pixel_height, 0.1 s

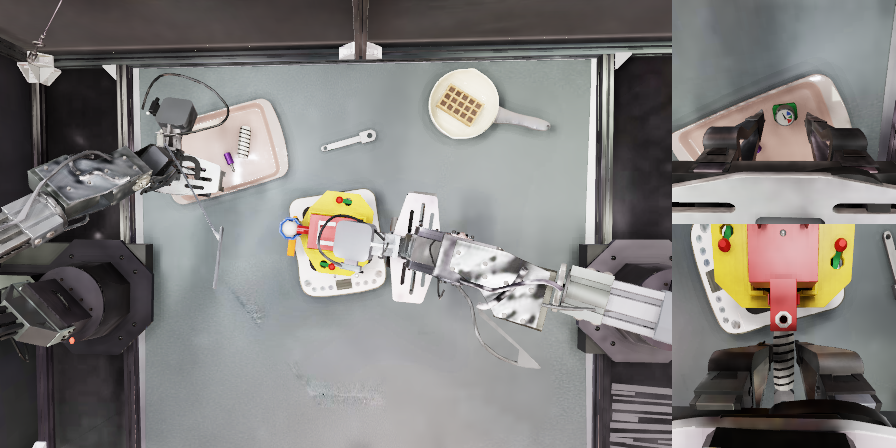R 59 672 -45, -24 97 3, 12 0 99, 19. L -285 736 60, 2 100 1, -99 2 13, 40. Camera 773, -6 100 -3, 100 6 0

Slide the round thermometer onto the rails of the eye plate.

R397240095501500503481 L198178037500500500499
